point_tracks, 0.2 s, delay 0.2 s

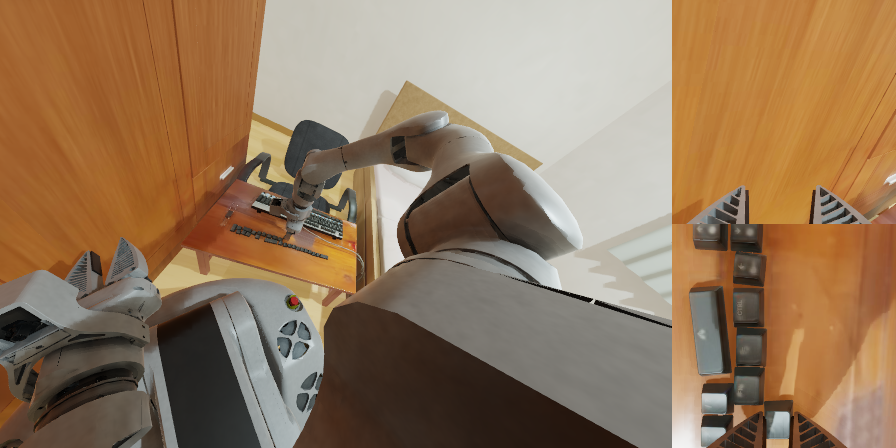R -211 54 819, -38 53 76, 12 -79 60, 13. L -390 49 323, -65 -48 59, 76 -48 44, 35. Base. Head -43 54. Camera 687, 39 -62 -67
0: (293.3, 221.7, 0.727)
1: (286.5, 239.7, 0.809)
2: (288.6, 233.3, 0.829)
10: (103.3, 302.9, 0.252)
11: (129.4, 243.8, 0.335)
12: (88.0, 261.3, 0.311)
base: (0.000, 0.000, 0.000)
head: (-0.756, 0.950)

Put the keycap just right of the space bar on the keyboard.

0: (293.0, 221.3, 0.725)
1: (286.3, 239.0, 0.807)
2: (288.2, 233.2, 0.825)
10: (103.3, 303.0, 0.252)
11: (129.6, 243.7, 0.335)
12: (87.6, 261.4, 0.311)
head: (-0.756, 0.948)
